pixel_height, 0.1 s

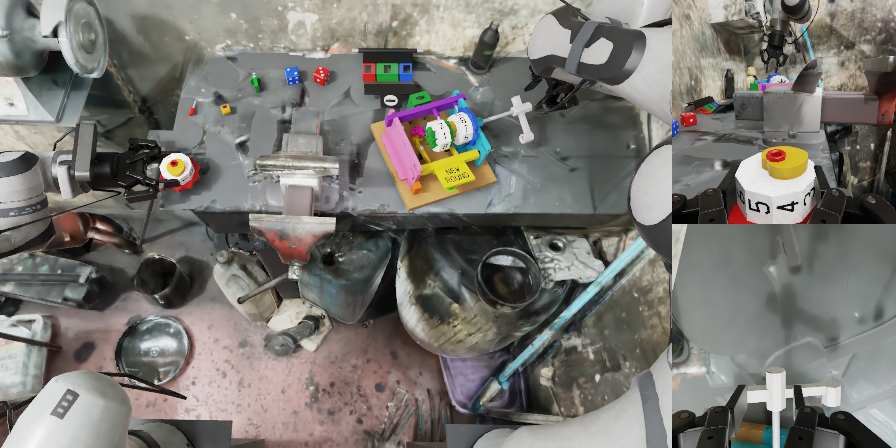R 422 802 632, -7 98 18, 34 20 -92, 42. L -327 861 491, 99 10 9, 9 0 -100, 63. Camera 922, 1 92 39, 100 -1 0

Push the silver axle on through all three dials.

R536098114496500497501 L176169062500500500459
